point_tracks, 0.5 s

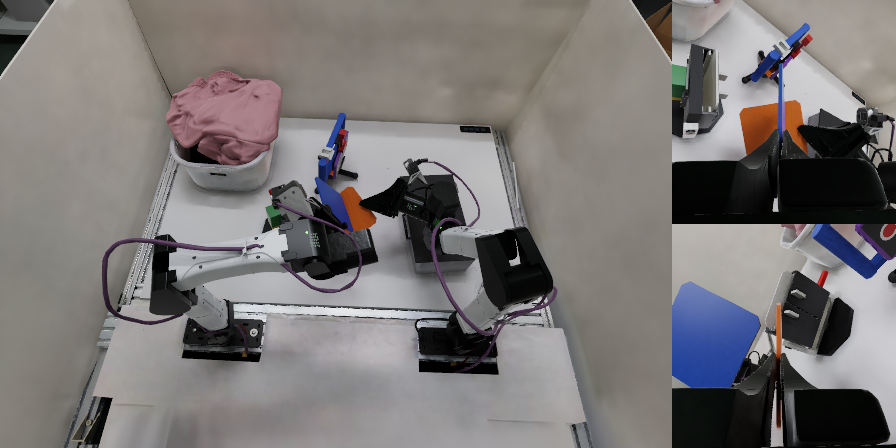R 77 -59 938, -91 -38 19, 21 -1 98, 4. L -25 -35 791, -12 -70 70, 81 -48 -35, 4. Camera 988, 2 -48 -87
0: (409.2, 218.7, 0.916)
1: (365.2, 201.0, 0.927)
2: (366.3, 201.5, 0.950)
10: (330.5, 249.0, 0.707)
11: (328.9, 205.2, 0.787)
12: (320.3, 210.6, 0.796)

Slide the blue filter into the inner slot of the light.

0: (409.9, 218.8, 0.912)
1: (366.1, 200.0, 0.923)
2: (367.1, 200.1, 0.942)
10: (312.9, 222.5, 0.710)
11: (302.7, 183.2, 0.789)
12: (294.4, 187.0, 0.790)
